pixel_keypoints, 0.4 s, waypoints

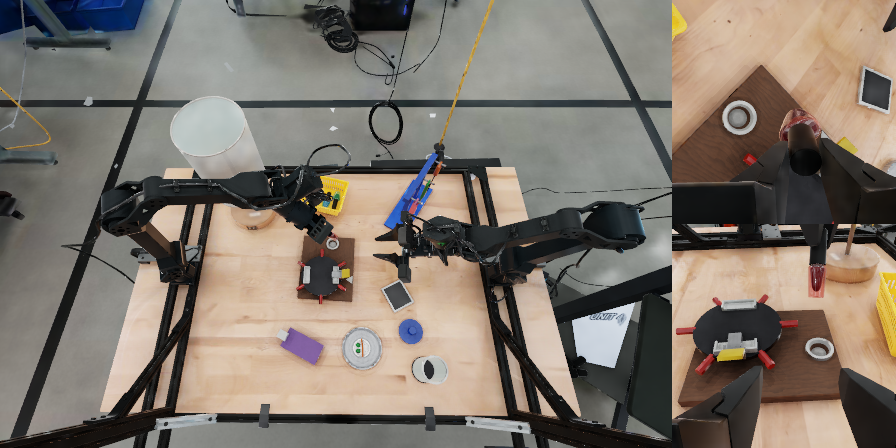R 113 62 849, -89 7 45, 12 -91 40, 39. L -33 16 847, 58 41 71, 55 44 -71, 14. Camera 932, -1 -41 -91

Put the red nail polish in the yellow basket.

R570528511525549508527514512 L449488530487515513483513504
